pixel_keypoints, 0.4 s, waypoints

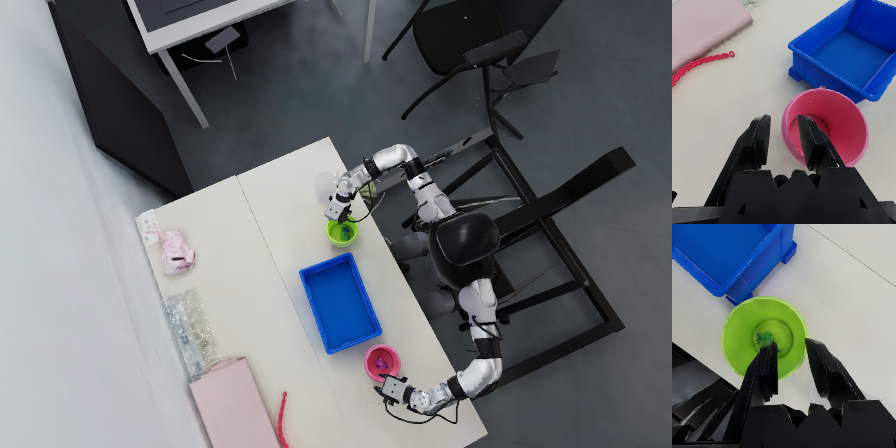R -2 -13 1374, -24 71 67, -90 -42 13, 34. L 132 483 1214, -73 -8 68, 40 -86 32, 29. Camera 1427, 0 -30 -95

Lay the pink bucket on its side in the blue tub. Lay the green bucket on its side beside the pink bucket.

R505444524501496498485486497 L576757500547721501539748499
